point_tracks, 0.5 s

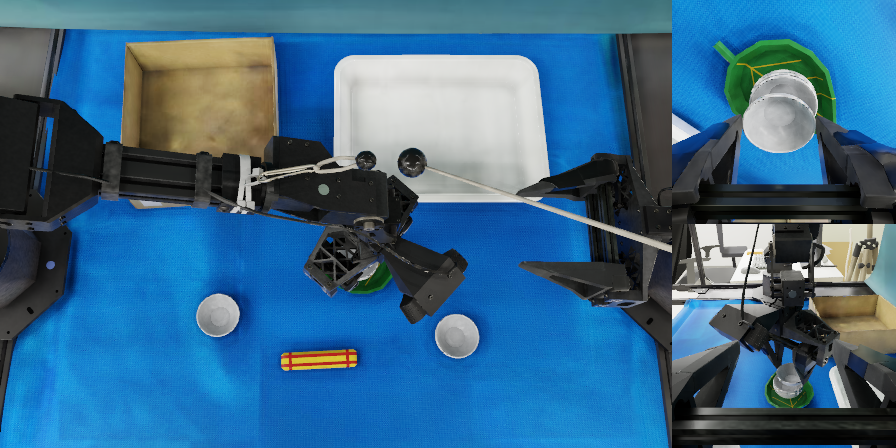R 201 5 604, -100 -4 1, 4 -95 30, 70. L 29 34 761, -1 28 96, -68 70 -21, 55. Camera 798, 0 -28 -96
0: (651.5, 233.1, 0.603)
1: (536.0, 272.0, 0.590)
2: (530.6, 187.4, 0.617)
10: (363.4, 223.7, 0.646)
11: (338.7, 271.1, 0.753)
12: (378.1, 229.8, 0.769)

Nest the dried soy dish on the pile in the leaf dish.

0: (651.5, 233.2, 0.603)
1: (535.9, 272.1, 0.590)
2: (530.5, 187.3, 0.617)
10: (363.8, 229.9, 0.651)
11: (350.6, 264.5, 0.763)
12: (369.0, 246.1, 0.770)
